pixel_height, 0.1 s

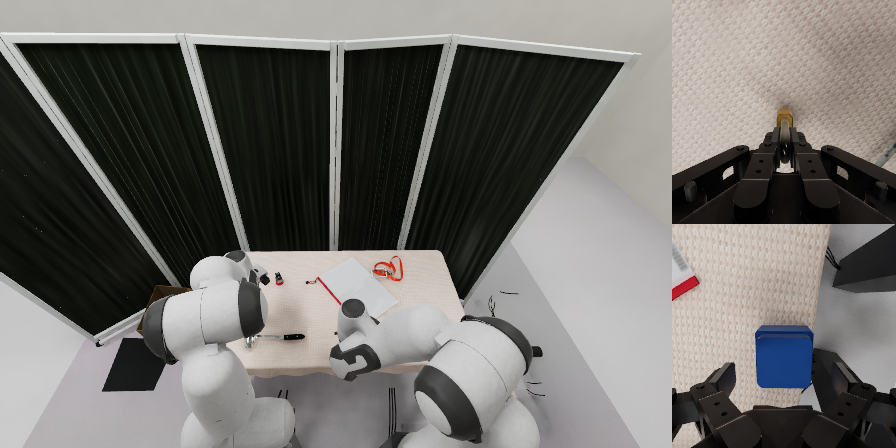R 67 1084 400, 0 100 0, 17 0 -99, 85. L -320 1079 572, 1 100 -2, 79 -2 -61, 8. Camera 1158, 1 71 70, 100 -2 0

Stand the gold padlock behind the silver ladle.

R348350074500500500500 L253305074501501501492
